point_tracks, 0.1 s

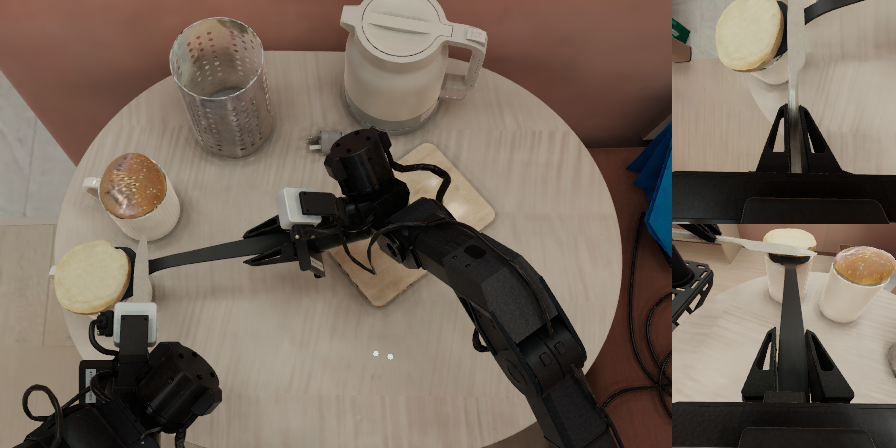R -98 28 940, -93 27 26, -18 -93 33, 25. L -231 148 868, -21 -33 92, 97 4 24, 11. Camera 1004, 0 -34 -94
0: (346.4, 220.4, 0.909)
1: (259.7, 263.5, 0.933)
2: (254.7, 230.2, 0.948)
10: (132.0, 410.8, 0.757)
11: (150.0, 352.8, 0.871)
12: (121.9, 352.9, 0.864)

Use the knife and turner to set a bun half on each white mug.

0: (346.3, 220.4, 0.909)
1: (258.2, 254.2, 0.937)
2: (256.0, 239.2, 0.944)
10: (134.1, 411.2, 0.764)
11: (146.6, 353.9, 0.877)
12: (128.8, 354.0, 0.873)
